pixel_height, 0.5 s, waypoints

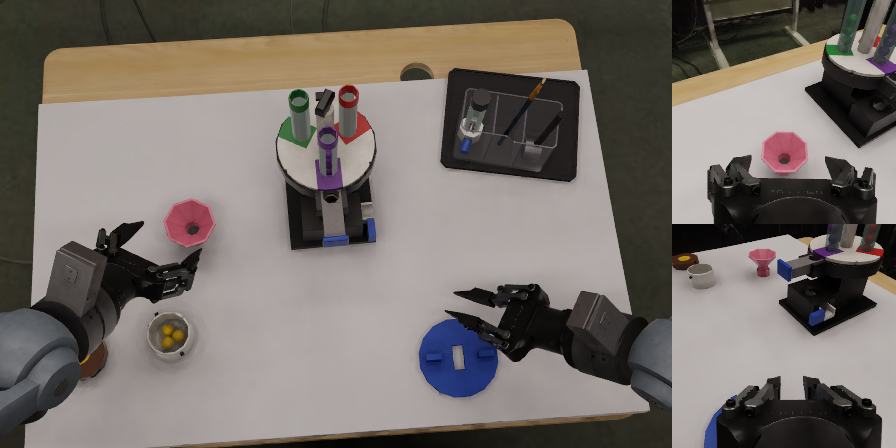R 152 1085 259, -68 64 36, 46 -2 89, 24. L -207 1046 334, 30 71 64, 90 0 -43, 82. Camera 1147, 0 95 32, 100 0 0

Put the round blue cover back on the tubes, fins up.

R524346057495438490501 L170238102500500500501
